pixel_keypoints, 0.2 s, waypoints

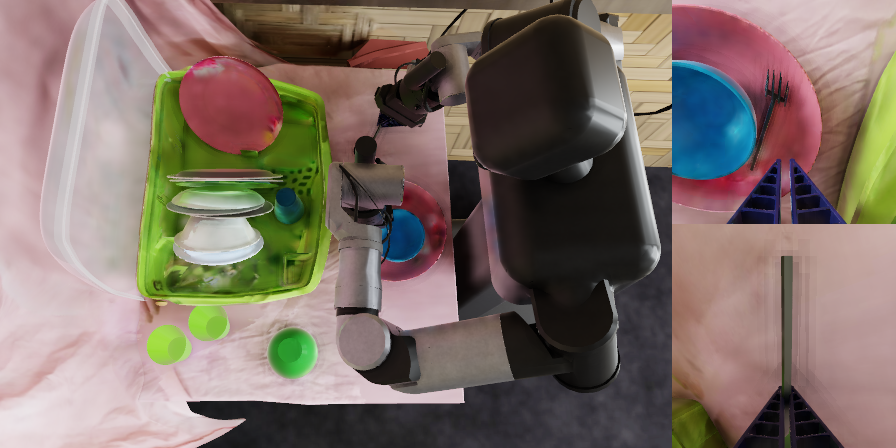R 105 -233 1364, -39 14 91, 85 44 30, 6. L 46 3 1222, 0 29 96, -100 6 -1, 9. Camera 1261, 0 -28 -96

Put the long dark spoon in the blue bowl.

R571322493540344494548350492 L524475500517503500528502500
